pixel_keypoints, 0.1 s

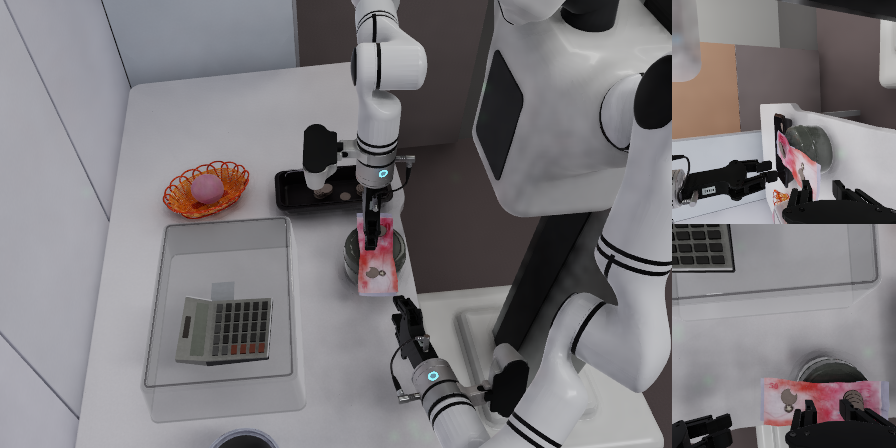R 56 19 936, 0 65 76, -3 -76 65, 32. L 100 138 877, -21 -48 85, -1 87 49, 30. Camera 855, 0 -65 -76

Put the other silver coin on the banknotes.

R532417530529508529527478525 L589708500562647499564613501
